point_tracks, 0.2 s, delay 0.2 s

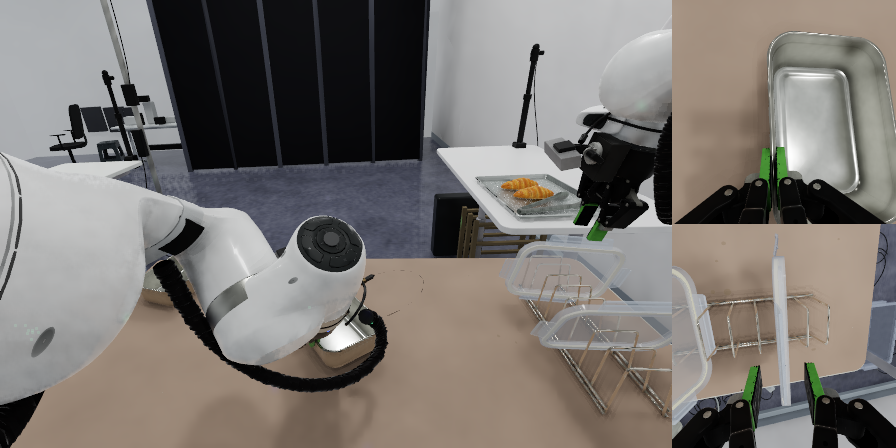R 463 6 613, -2 81 58, 9 -58 81, 43. L -43 211 623, -9 57 81, 84 -39 37, 7. Camera 502, -6 -91 -42
0: (624.2, 167.2, 0.543)
1: (599.0, 237.5, 0.588)
2: (581.1, 217.4, 0.638)
10: (315.4, 315.0, 0.526)
11: (319.2, 334.2, 0.628)
12: (306.7, 341.5, 0.618)

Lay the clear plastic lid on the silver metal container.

0: (615.2, 181.8, 0.559)
1: (591.3, 249.1, 0.604)
2: (574.5, 228.3, 0.655)
10: (315.3, 315.2, 0.525)
11: (317.6, 335.2, 0.627)
12: (308.2, 340.8, 0.619)
